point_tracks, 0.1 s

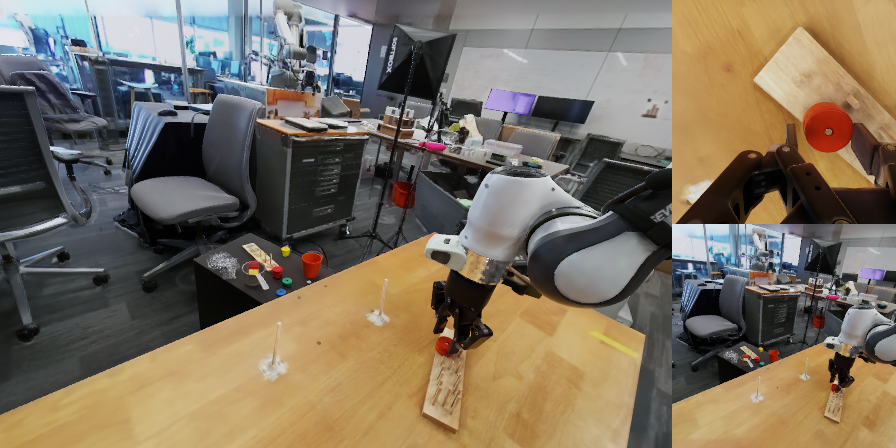R 217 226 568, -12 88 46, 26 47 -84, 46. Camera 466, 12 -89 -44
0: (466.5, 291.7, 0.514)
1: (437.0, 325.8, 0.596)
2: (456.7, 353.1, 0.541)

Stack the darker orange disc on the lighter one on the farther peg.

0: (477.2, 276.4, 0.492)
1: (443.8, 312.1, 0.580)
2: (469.8, 344.8, 0.512)
